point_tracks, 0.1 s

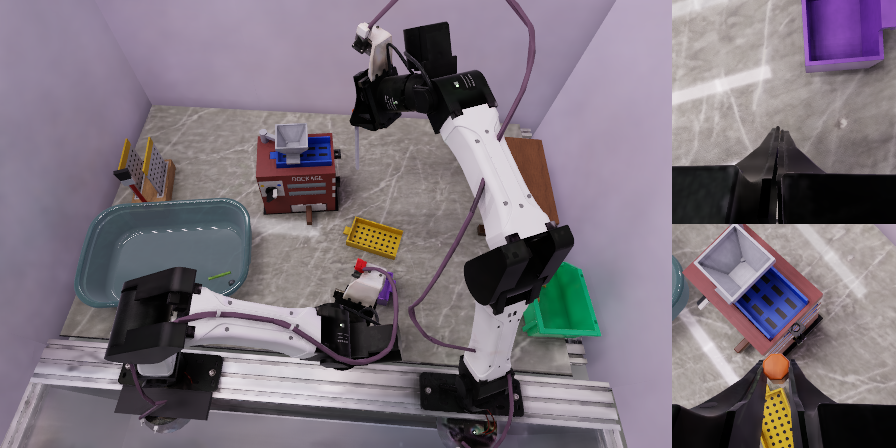R 41 -208 730, -67 -19 72, 65 -61 45, 16. L 30 180 796, 17 -30 94, 95 32 -7, 0. Camera 849, 1 -50 -87
0: (408.5, 114.0, 0.645)
1: (351.7, 119.6, 0.722)
2: (363.4, 110.6, 0.738)
10: (341.7, 345.3, 0.683)
11: (355.0, 312.3, 0.795)
12: (345.9, 309.2, 0.796)

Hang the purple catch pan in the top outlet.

0: (397.1, 100.5, 0.646)
1: (340.2, 98.2, 0.715)
2: (346.5, 92.3, 0.723)
10: (350.7, 339.8, 0.680)
11: (365.1, 301.2, 0.786)
12: (355.7, 298.7, 0.788)
